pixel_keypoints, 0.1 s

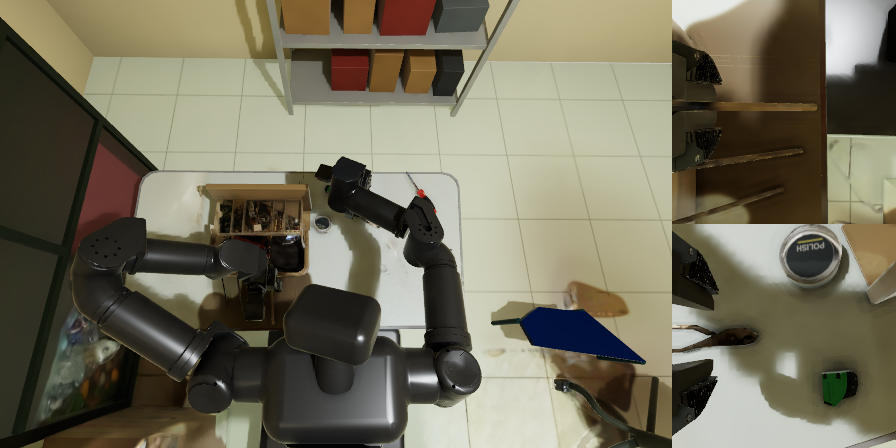R 68 -62 1227, 5 33 94, 41 -87 29, 46. L -212 211 1108, 0 40 92, -100 0 0, 8. Camera 1223, 1 -32 -95

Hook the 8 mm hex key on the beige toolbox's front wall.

R519455503514488502522462504 L428583501433596501439596501
